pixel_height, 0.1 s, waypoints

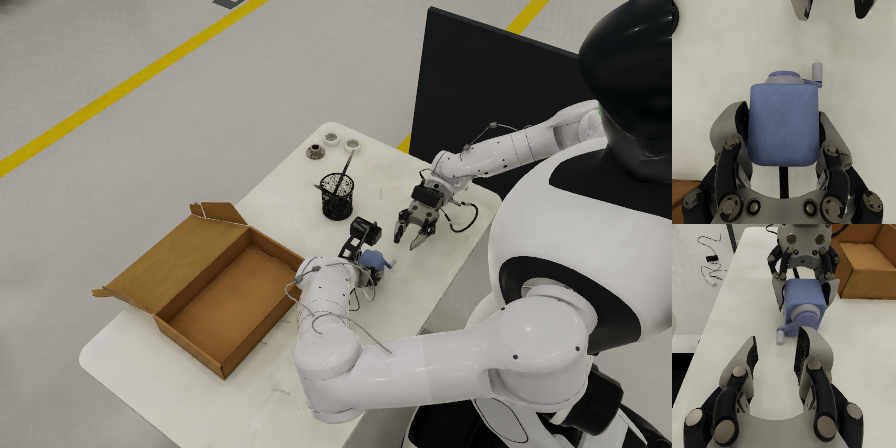R 160 1047 811, -55 23 -80, -83 0 56, 39. L 74 1078 757, 43 67 61, 82 -1 -57, 62. Camera 1126, 0 77 64, 100 0 0

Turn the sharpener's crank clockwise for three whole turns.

R405242072501501499499 L369266058500499500459
